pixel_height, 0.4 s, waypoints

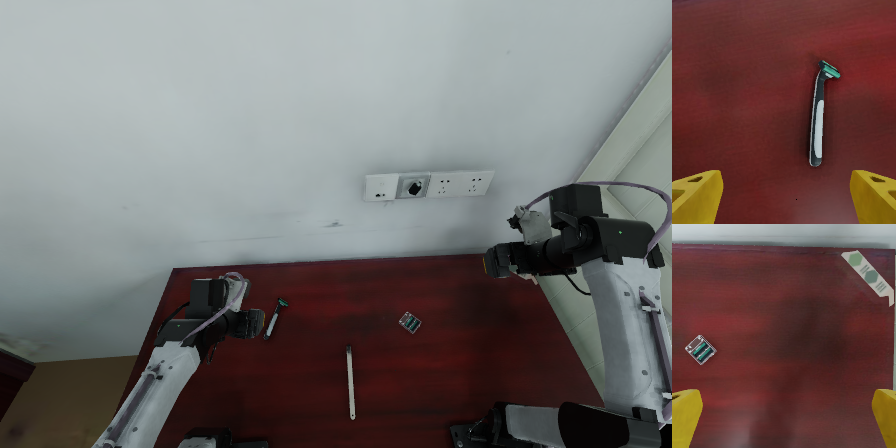R 372 539 373, -1 89 46, 100 -1 5, 94. L -260 713 346, 10 82 56, 99 -2 -15, 69. Camera 846, -2 73 68, 100 3 0

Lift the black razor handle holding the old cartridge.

L256322089507506499490
